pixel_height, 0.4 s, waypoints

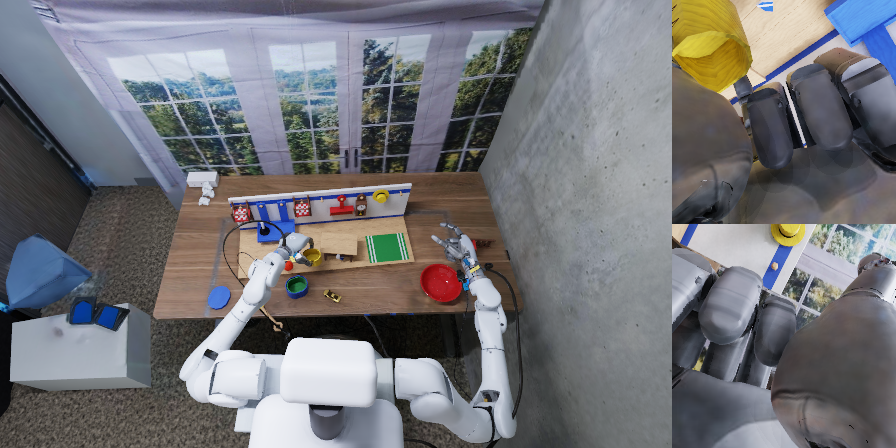R 371 1114 694, -85 14 51, -52 -37 -77, 79, tips -66 -113 244, -65 -206 244, -21 -128 155, -1 -126 152, 16 -134 143. L -100 1220 661, 12 99 3, -3 -3 100, 52, tips -77 143 218, -78 207 217, -33 154 119, -11 157 116, 4 170 108. Camera 1381, 0 83 55, 100 0 0

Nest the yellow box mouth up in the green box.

R438234267500500500502t500499500i500501500r500500500 L294275133498466492457m500500500
